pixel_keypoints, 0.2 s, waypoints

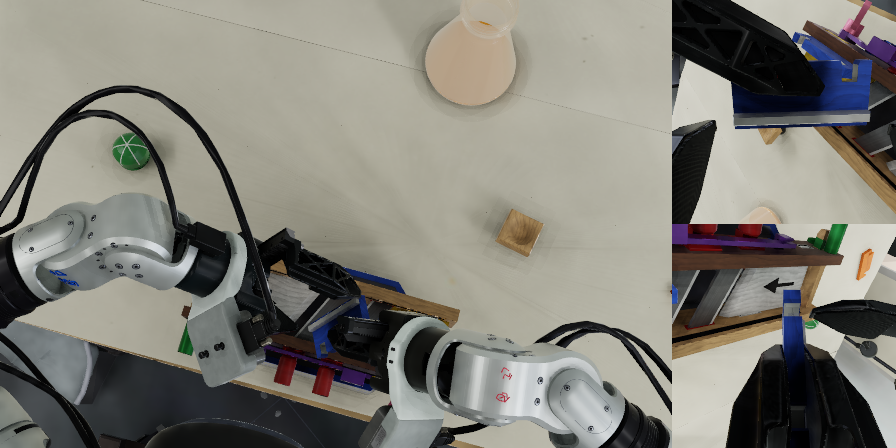R 6 94 723, -62 -7 78, -77 -14 -62, 7. L -16 70 720, 75 36 56, -66 39 64, 79. Camera 918, 0 -25 -97

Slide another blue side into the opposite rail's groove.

R615669498531680500512670510 L353539509436652502513573506
